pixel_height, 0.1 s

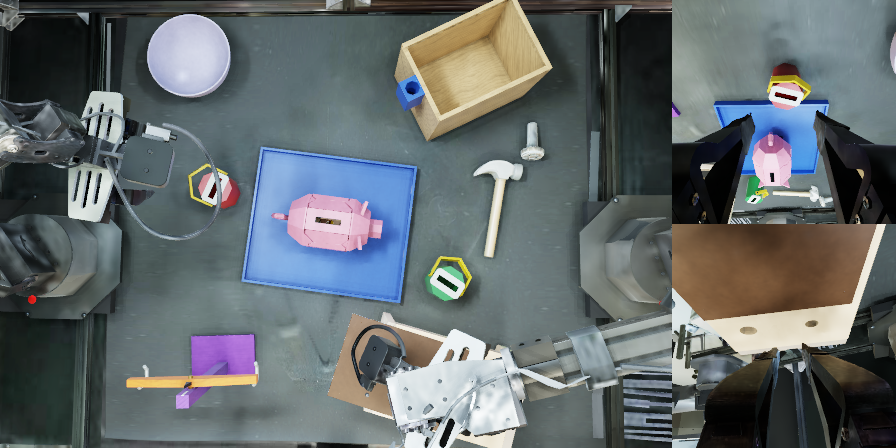R 161 683 -180, 47 86 -20, 41 -1 91, 16. L -271 670 115, 26 96 -4, 15 0 99, 47. Camera 853, -3 100 7, 100 3 0

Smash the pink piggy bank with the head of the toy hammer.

R487366175510518500501 L149172182500500500499
